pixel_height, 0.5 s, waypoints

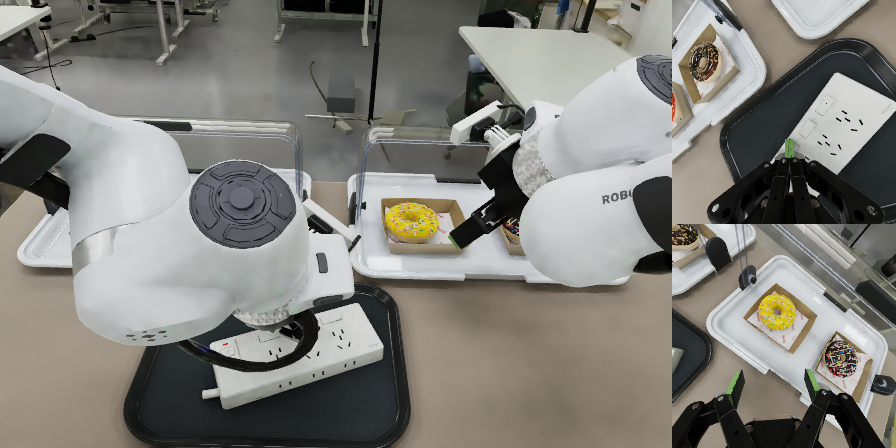R 222 423 551, -19 85 50, 78 -18 60, 88. L -63 490 415, -2 89 45, 84 26 -47, 0. Camera 538, 2 61 79, 100 -4 0

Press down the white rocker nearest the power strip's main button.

L275328038500500500500
